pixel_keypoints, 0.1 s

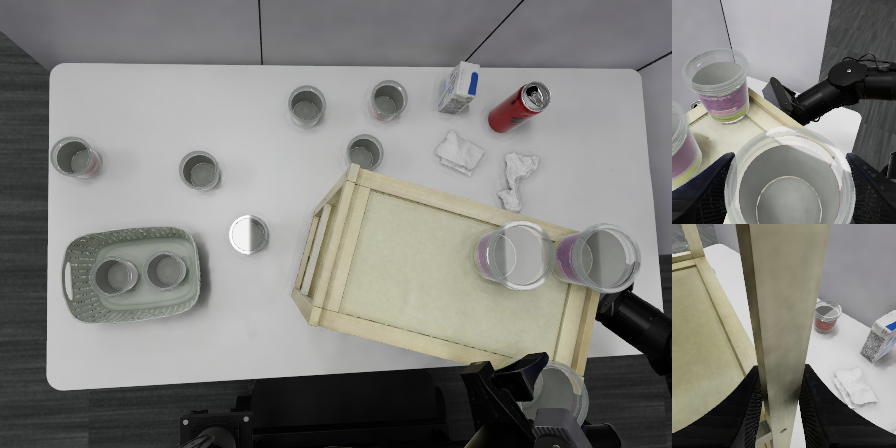R 279 36 697, -71 -58 40, 67 -73 14, 21. L 197 158 443, 70 -34 63, 46 89 -3, 64. Camera 935, 11 -8 -99

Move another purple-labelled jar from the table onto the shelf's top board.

R772618500686551500702523500 L675865512755795509717690508
